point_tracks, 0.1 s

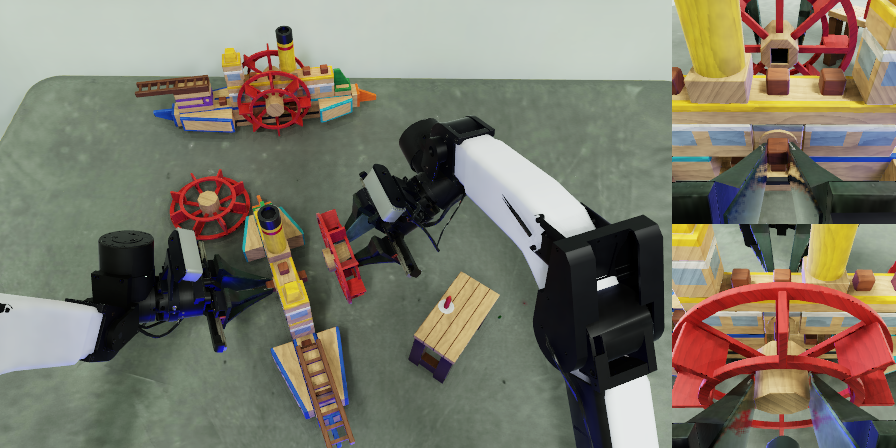R 12 41 726, -75 56 34, -33 -77 55, 31. L -101 88 726, 89 -5 45, 32 76 -57, 13. Camera 708, 0 -58 -81
0: (413.9, 204.0, 0.685)
1: (350.6, 268.8, 0.712)
2: (338.2, 239.2, 0.740)
10: (174.3, 296.9, 0.673)
11: (266.3, 297.3, 0.717)
12: (260.6, 277.9, 0.736)

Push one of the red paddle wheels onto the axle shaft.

0: (409.6, 207.7, 0.690)
1: (343.1, 262.7, 0.725)
2: (338.4, 251.2, 0.736)
10: (170.6, 301.4, 0.677)
11: (262.5, 295.0, 0.718)
12: (259.1, 283.1, 0.730)
